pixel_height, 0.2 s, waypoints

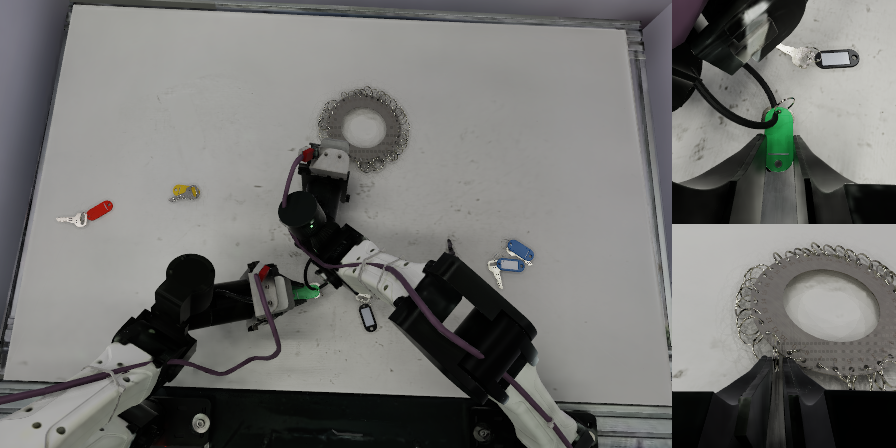R -1 743 299, 17 18 97, 98 1 -18, 7. L -56 710 49, 90 38 19, 22 -4 -97, 21. Camera 767, 1 97 22, 100 -1 0

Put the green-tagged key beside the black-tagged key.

R330147020497498499493 L308295051504489497479
